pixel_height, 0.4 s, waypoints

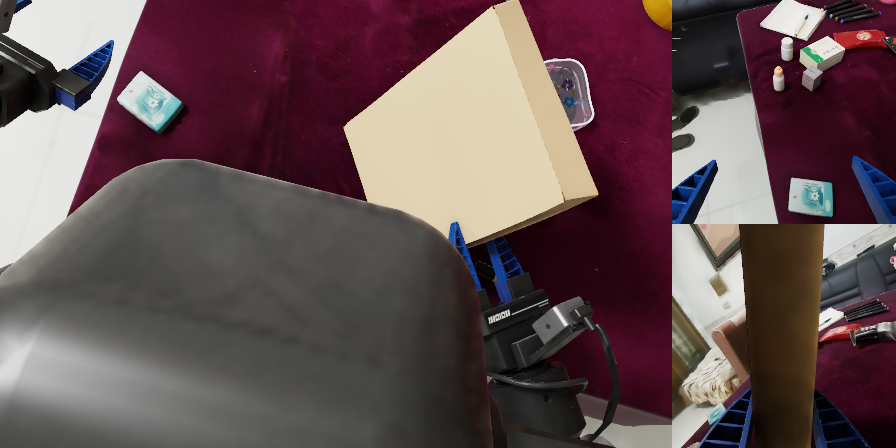R 147 757 119, -31 -6 95, 83 48 30, 37. L -297 711 335, 40 57 72, 87 1 -49, 102. Camera 949, 0 99 17, 100 0 0

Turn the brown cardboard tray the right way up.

R451170214517470439489 L064029238500500500500
